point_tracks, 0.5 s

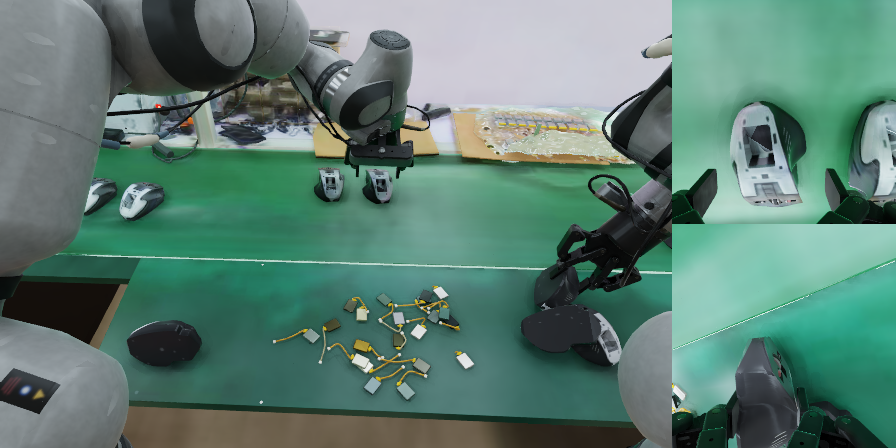R 421 106 777, -48 67 57, 80 60 -4, 47. L 97 -114 998, 2 55 83, -100 -5 5, 89. Camera 647, 0 -73 -68
0: (622.7, 239.2, 0.708)
1: (551.3, 270.9, 0.778)
2: (581.3, 293.1, 0.775)
10: (380.9, 138.4, 0.898)
11: (354.0, 174.3, 1.001)
12: (400.7, 176.4, 0.995)

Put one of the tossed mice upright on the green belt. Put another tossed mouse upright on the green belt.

0: (640.8, 209.1, 0.671)
1: (575.2, 253.7, 0.739)
2: (588.4, 262.8, 0.738)
10: (329.2, 142.2, 0.773)
11: (301.7, 197.3, 0.842)
12: (347.4, 186.3, 0.877)
